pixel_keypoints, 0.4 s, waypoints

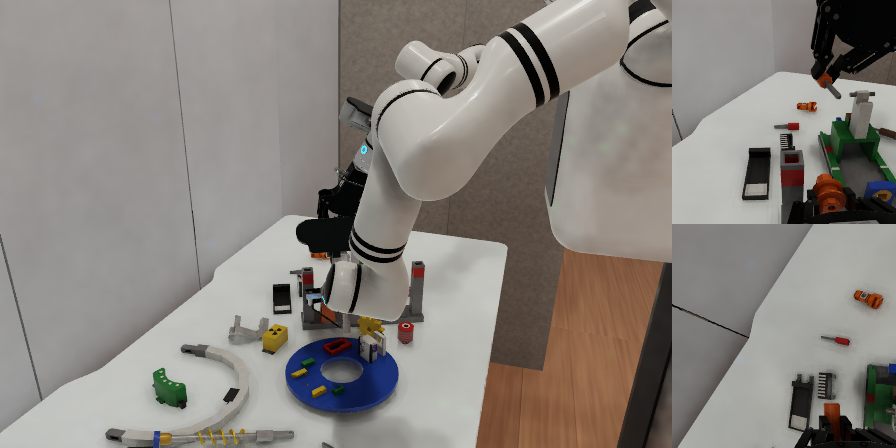R -18 5 972, -49 74 47, 86 31 41, 13. L -13 124 914, -12 15 98, 99 -6 13, 29. Camera 515, 0 -93 -37

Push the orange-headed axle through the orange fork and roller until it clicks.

R522477510485544514494550507 L501603500498605498487607502
